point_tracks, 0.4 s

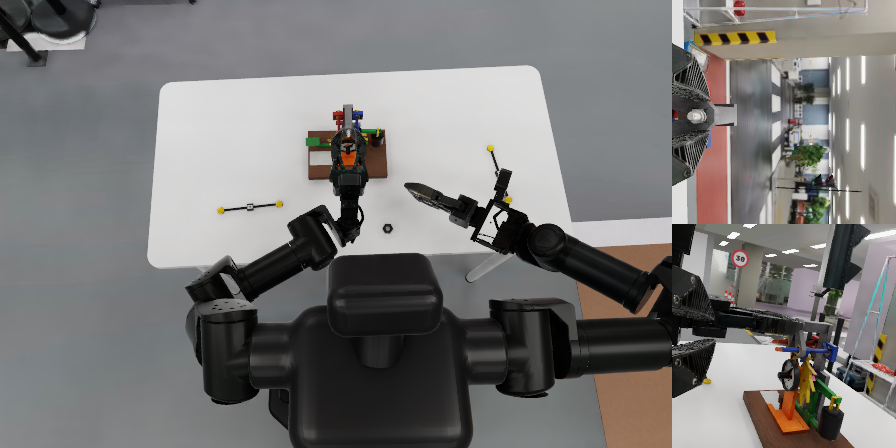R 175 -87 1108, -86 -42 30, 24 20 95, 17. L 32 -231 1167, 0 -95 32, 100 0 -1, 26. Camera 1250, -1 -30 -95
0: (455.5, 208.4, 1.071)
1: (408.1, 185.8, 1.090)
2: (409.5, 190.0, 1.125)
10: (348.8, 176.0, 1.128)
11: (357.7, 132.6, 1.166)
12: (339.3, 132.6, 1.167)

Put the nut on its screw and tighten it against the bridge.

0: (456.4, 206.3, 1.072)
1: (408.5, 184.9, 1.090)
2: (410.1, 188.7, 1.126)
10: (348.4, 179.7, 1.124)
11: (360.2, 136.1, 1.162)
12: (336.1, 136.1, 1.163)
